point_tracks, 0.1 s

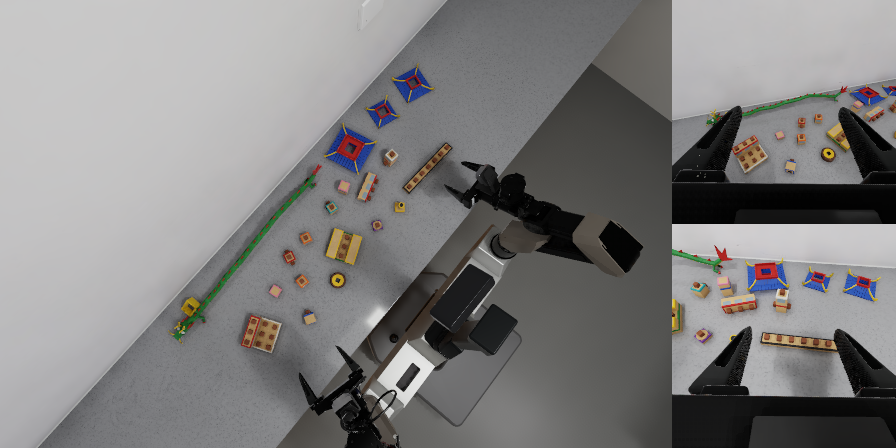R 348 -139 1134, -71 -49 51, 63 -77 13, 86. L -34 314 884, -58 -78 25, 81 -56 14, 99. Camera 1303, 0 -17 -99
0: (494.5, 194.7, 1.074)
1: (445.7, 189.8, 1.127)
2: (467.2, 162.1, 1.141)
10: (352.1, 411.2, 0.854)
11: (342.2, 347.4, 0.892)
12: (298.7, 379.9, 0.875)

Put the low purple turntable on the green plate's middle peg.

0: (474.4, 193.7, 1.092)
1: (430.6, 192.1, 1.161)
2: (443.0, 170.6, 1.169)
